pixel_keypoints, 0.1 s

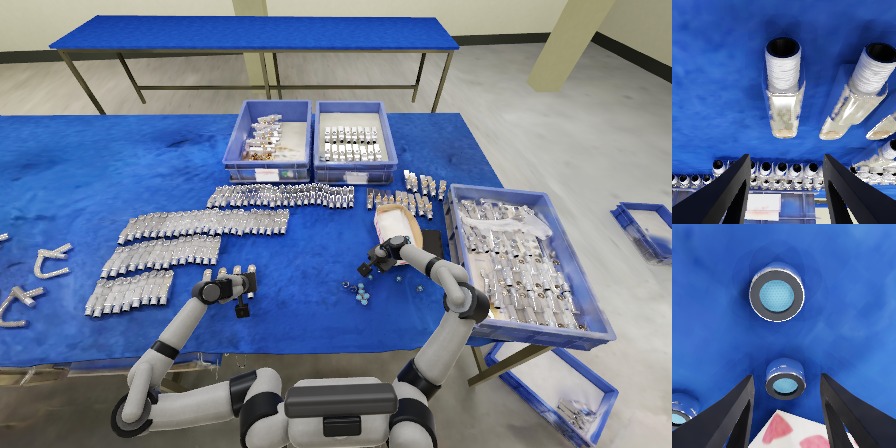R 179 177 1146, 6 59 80, -61 -61 50, 42. L -324 208 1030, -9 10 99, -99 11 -10, 45. Camera 1013, 2 -63 -77

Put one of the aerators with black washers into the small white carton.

R546542501550575498538556503 L403592500401589499422585500
